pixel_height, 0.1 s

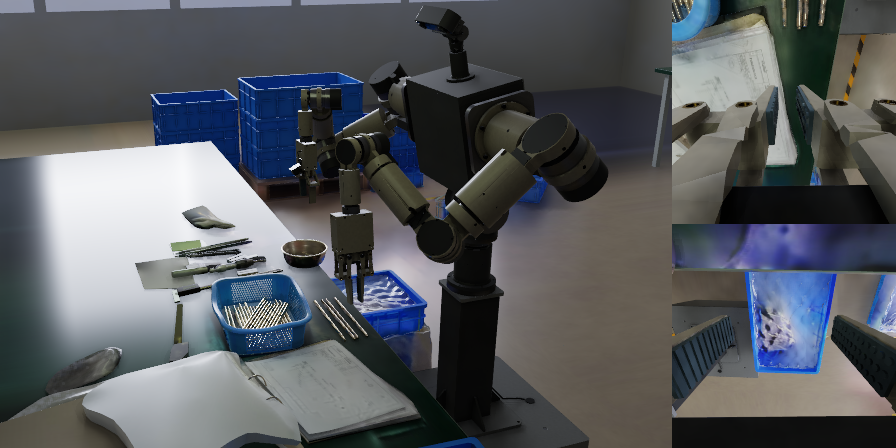R -87 730 2219, 2 100 -3, -36 4 93, 76. L 41 702 1474, 5 99 -13, 94 0 35, 15. Camera 845, 0 34 94, 100 0 0

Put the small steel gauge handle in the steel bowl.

R308198124500500500460 L355296143500500500499
